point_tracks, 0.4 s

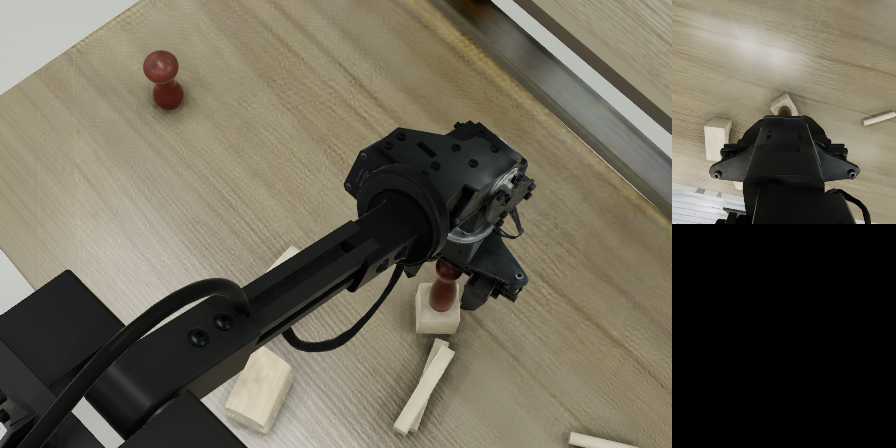R 74 33 713, -1 42 91, 84 50 -22, 34. Camera 750, 0 -42 -91
0: (467.3, 194.3, 0.604)
1: (411.4, 253.4, 0.719)
2: (480.8, 294.4, 0.707)

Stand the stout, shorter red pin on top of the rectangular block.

0: (466.5, 157.0, 0.573)
1: (406.9, 225.7, 0.687)
2: (482.0, 266.8, 0.676)
